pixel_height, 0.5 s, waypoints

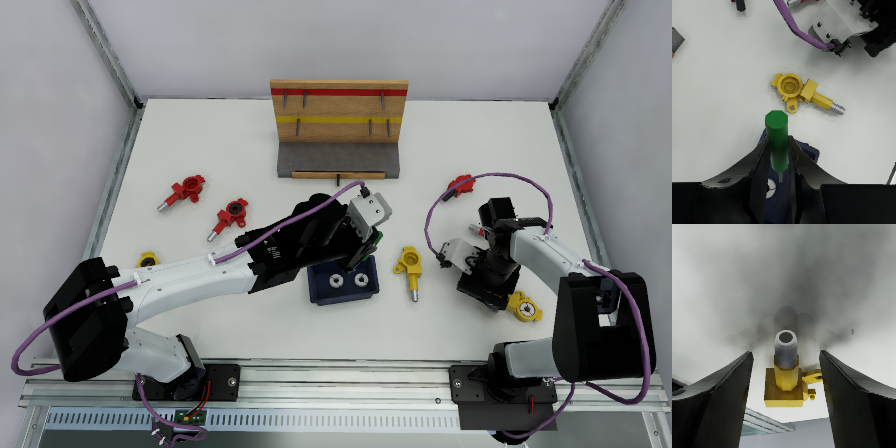R 339 920 350, 0 100 1, 46 0 89, 54. L 65 765 394, 77 47 44, 49 0 -87, 15. Camera 938, 0 87 50, 100 0 0

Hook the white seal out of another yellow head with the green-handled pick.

R496296018500500500458 L367243182502500495485
